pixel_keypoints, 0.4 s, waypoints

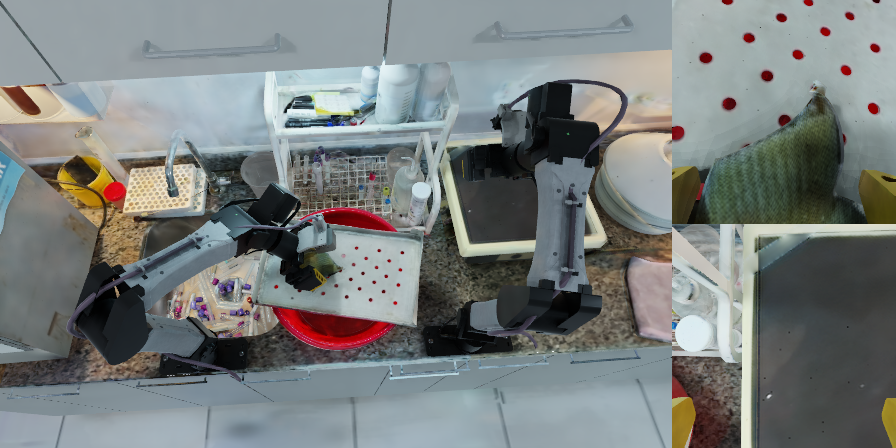R 326 -114 809, -4 2 100, 100 -6 4, 94. L -33 88 883, 71 43 56, 2 78 -63, 80. Camera 967, -2 -48 -88

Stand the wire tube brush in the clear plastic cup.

R689400500 L436505447483569453482505454
